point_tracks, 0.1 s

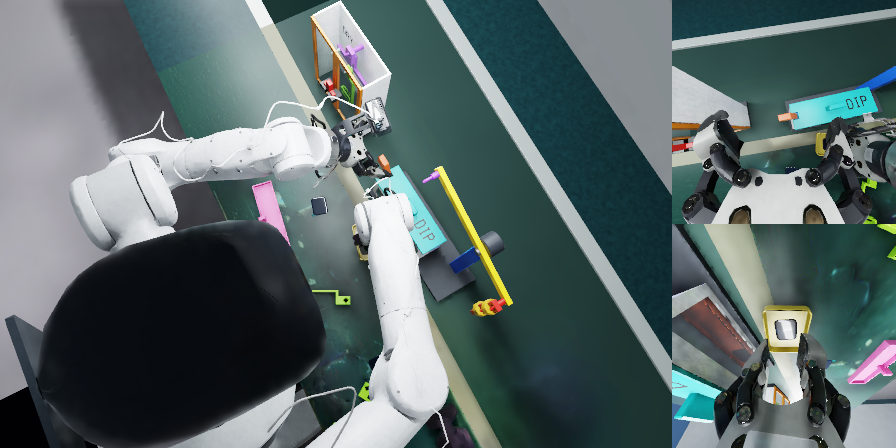R 89 41 1185, 0 23 97, -97 24 -6, 39. L 97 -164 1075, 76 -11 64, 32 92 -22, 120. Camera 1213, 0 -23 -97
0: (377.4, 230.2, 1.069)
1: (385.2, 238.3, 1.187)
2: (361.3, 244.4, 1.183)
10: (338.9, 148.8, 0.998)
11: (391.7, 177.4, 1.060)
12: (369.8, 119.8, 1.090)

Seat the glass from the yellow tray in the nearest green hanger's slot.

0: (376.0, 231.4, 1.075)
1: (383.9, 239.3, 1.193)
2: (360.5, 245.4, 1.190)
